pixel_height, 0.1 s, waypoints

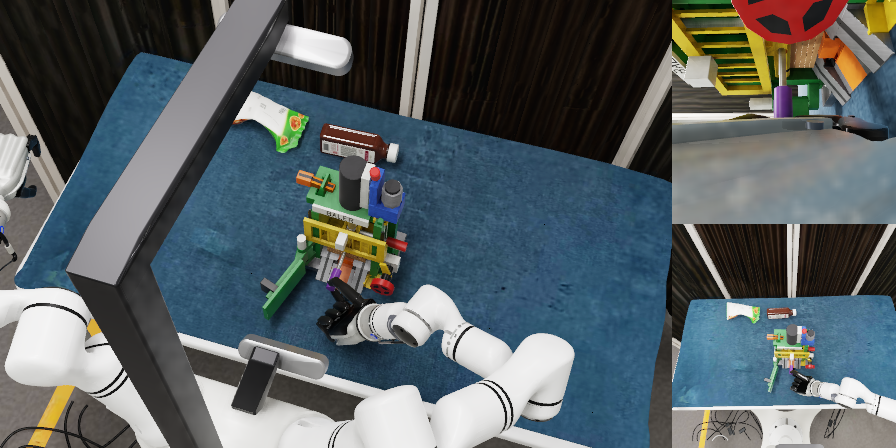R -9 1431 694, -43 0 90, -1 100 0, 15, tips -13 82 137, -25 115 136, -27 81 80, -45 84 77, -63 89 72. L -507 1232 809, 23 89 40, 8 -43 90, 48, tips 12 70 142, 25 134 141, 30 85 81, 49 88 78, 67 93 74. Camera 1502, 0 87 50, 100 0 0

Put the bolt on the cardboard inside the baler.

R332282071500501499485t500500500i500500500m500500500l500500500 L035171270500500500505t500502500i500499500r500500500
